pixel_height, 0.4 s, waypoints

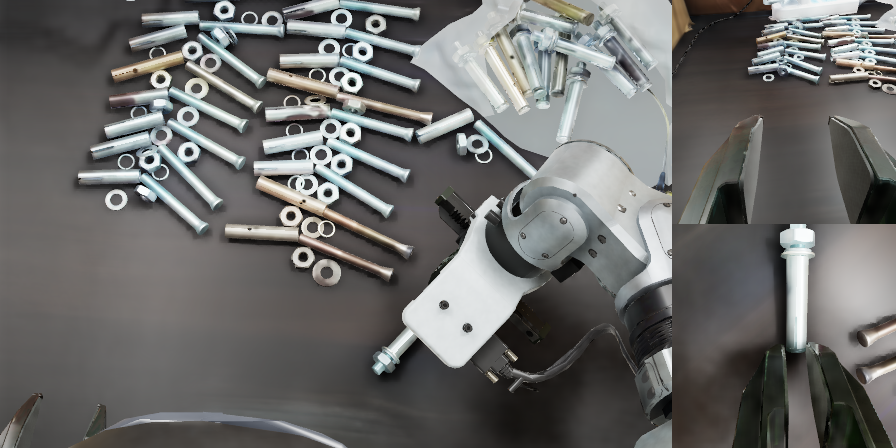R 77 745 183, -39 91 -15, -70 -18 69, 10. L -166 655 88, 18 29 94, 98 2 -19, 35. Camera 759, 0 95 31, 100 0 0

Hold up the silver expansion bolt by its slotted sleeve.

R442303014500500500515 L067417104500500500499
